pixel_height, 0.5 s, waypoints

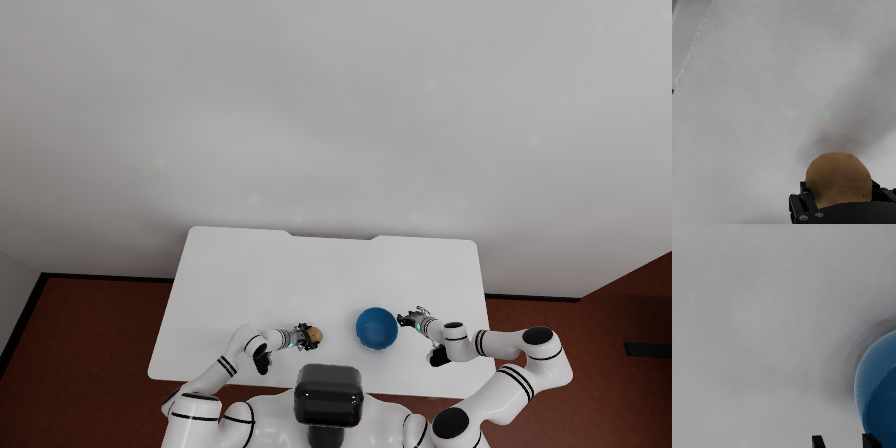R 240 1203 327, -19 88 43, -95 -6 -30, 34. L -78 1260 273, 44 86 25, -50 1 87, 51. Camera 1320, 0 87 49, 100 0 0

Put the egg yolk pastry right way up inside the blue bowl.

R406316117 L335329124502512497489
